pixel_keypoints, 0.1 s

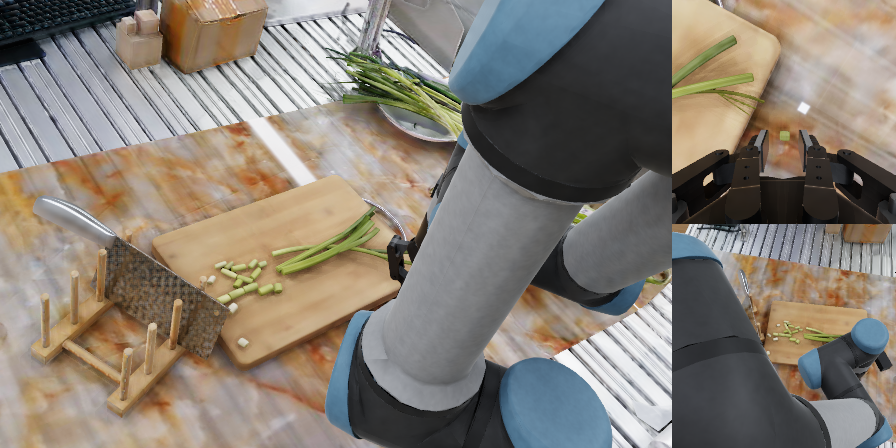R 112 104 1043, -23 69 69, 88 45 -15, 28. Camera 803, 23 -69 -69

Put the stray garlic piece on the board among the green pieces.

R607536506564612504593634505
